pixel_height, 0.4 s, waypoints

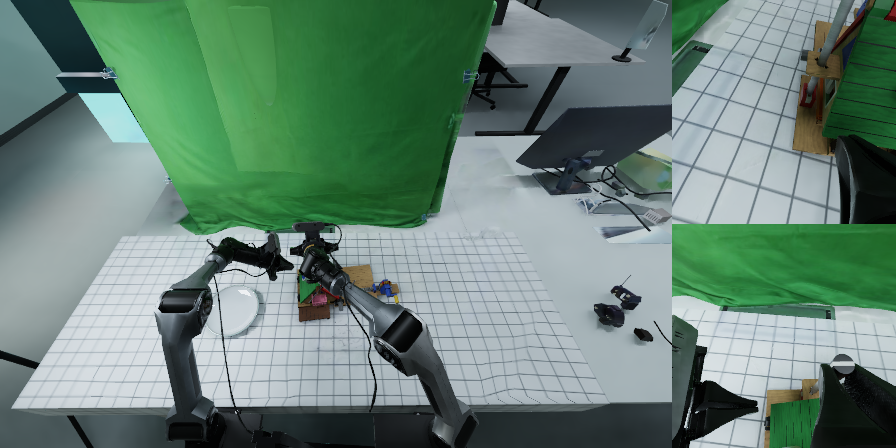R -81 711 533, -8 64 76, 99 0 11, 14. L -173 814 512, 75 64 13, 24 -9 -97, 0. Camera 899, -1 76 65, 100 1 0

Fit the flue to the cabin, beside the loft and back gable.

R314245180500499499486 L290266085500500500500
